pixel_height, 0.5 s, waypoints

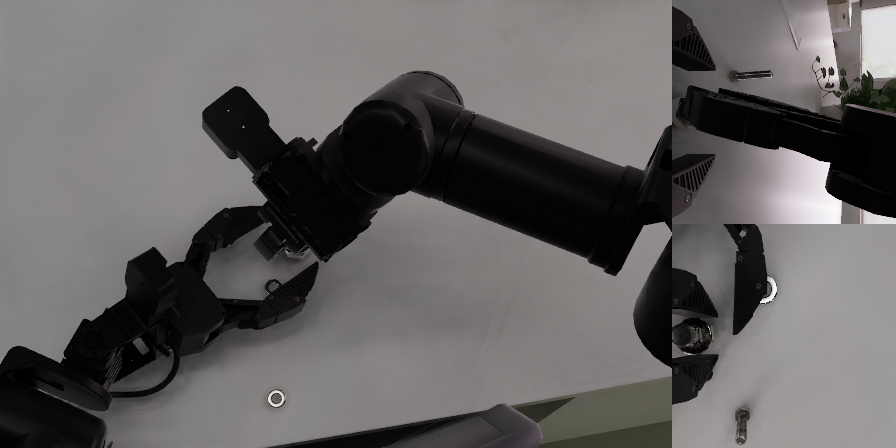R -50 991 344, -16 97 18, 73 0 68, 36. L -50 1000 333, 73 29 61, 64 0 -77, 78. Camera 1033, 0 94 33, 100 0 0

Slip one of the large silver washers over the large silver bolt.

R291232032500500500493 L291241033500500500501
